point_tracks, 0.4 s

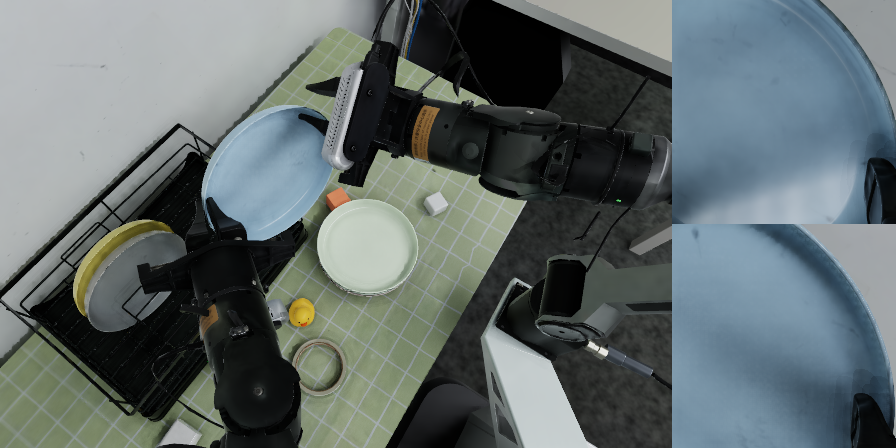R -25 -129 471, -80 -30 52, 26 -95 -15, 22. L -136 -11 456, -38 -68 63, -92 21 -33, 3. Camera 773, 2 -41 -91
0: (411.0, 125.4, 0.409)
1: (308.8, 125.0, 0.475)
2: (318.4, 86.4, 0.468)
10: (233.8, 303.1, 0.381)
11: (196.3, 215.6, 0.452)
12: (218.8, 211.1, 0.460)

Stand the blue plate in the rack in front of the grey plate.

0: (440.1, 130.3, 0.403)
1: (338.2, 131.5, 0.478)
2: (348.4, 92.8, 0.471)
10: (233.4, 302.0, 0.379)
11: (197.4, 213.7, 0.451)
12: (216.7, 209.8, 0.458)
